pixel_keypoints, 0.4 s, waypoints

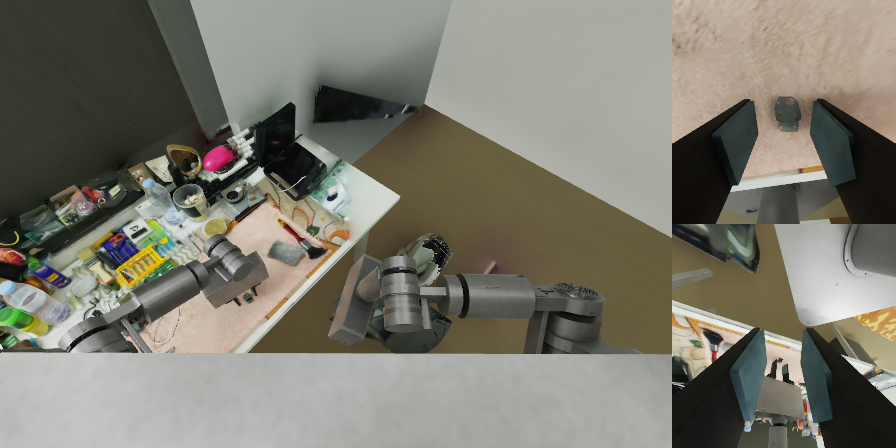R 7 194 702, -30 46 84, -31 78 -54, 25. L -253 198 890, -3 54 84, 81 -47 33, 41. Base. Camera 875, 1 -56 -83

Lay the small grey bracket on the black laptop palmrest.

R523609500506615502499648497 L400580502419598500402614504 B500500500
